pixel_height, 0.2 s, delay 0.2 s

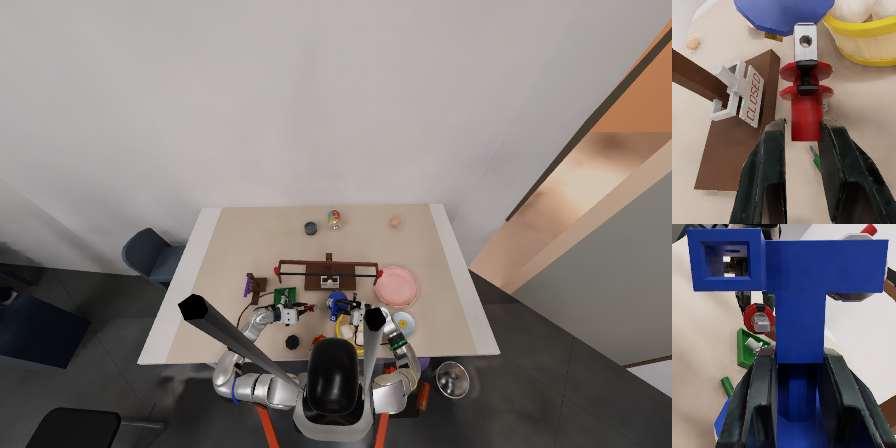R -9 912 350, -98 0 18, 13 -66 74, 20. L -116 949 353, 83 42 36, 8 56 -83, 16. Camera 1077, 0 78 63, 100 0 0

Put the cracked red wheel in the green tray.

R334305164500500500480 L300306100483465495484
